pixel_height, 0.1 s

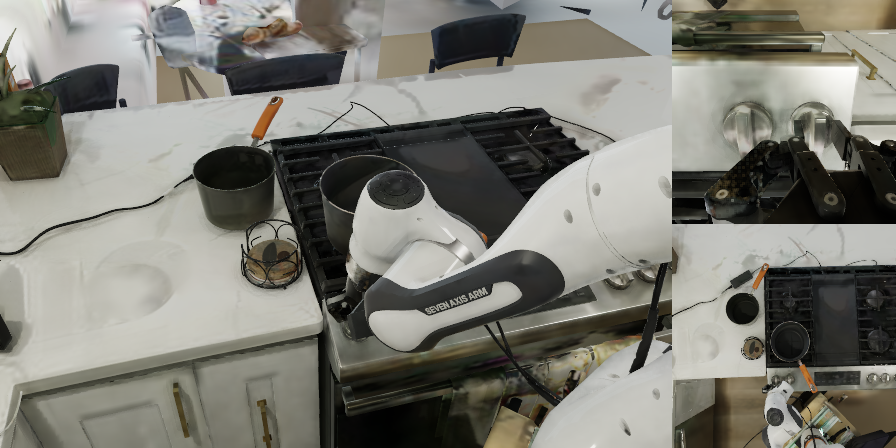R 47 723 645, -7 96 25, -97 -1 -25, 34. Camera 757, 0 62 78, 100 -1 0

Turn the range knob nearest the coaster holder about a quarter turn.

R359317035500501499499
